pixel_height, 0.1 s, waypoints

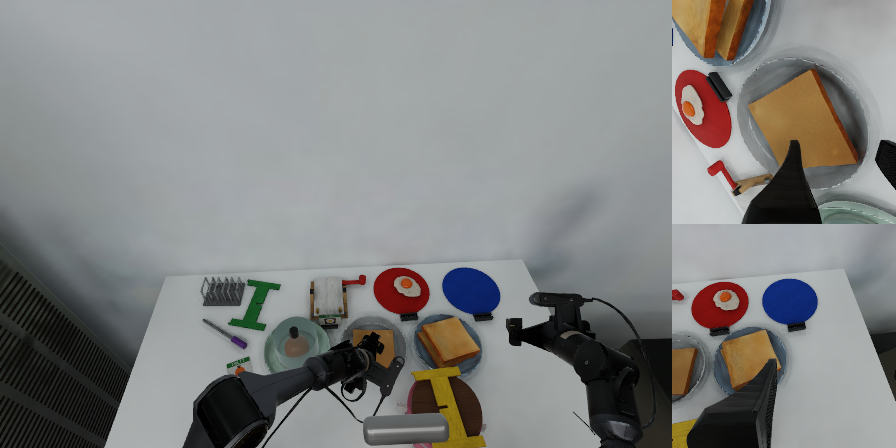R 406 697 381, 6 71 70, 100 -1 -7, 98. L 62 881 384, 26 89 38, -49 46 -74, 65. Camera 959, -2 71 70, 100 2 0

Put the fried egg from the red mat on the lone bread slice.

R536325262499500500501 L368363081500500501501
